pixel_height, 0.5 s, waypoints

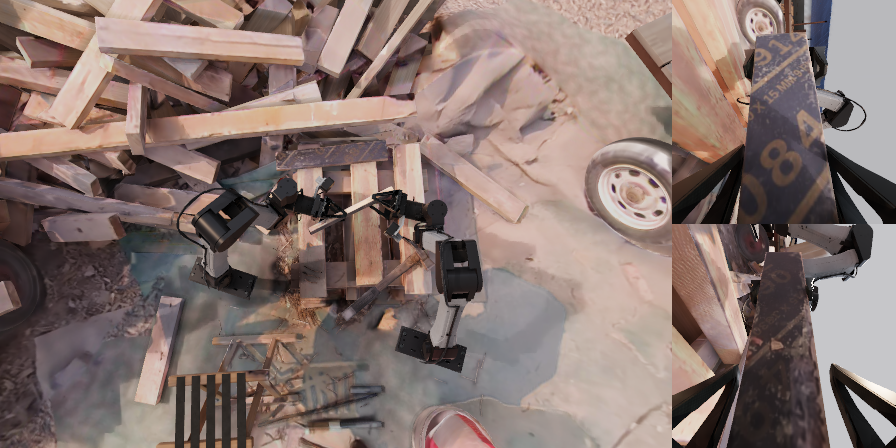R 120 1039 293, -97 -3 22, 2 -100 -4, 97. L 19 1042 249, 96 7 -27, 5 -100 -8, 75. Camera 1168, 0 98 21, 100 0 0

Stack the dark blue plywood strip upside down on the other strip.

R389206136503505501498 L341215132504500498459
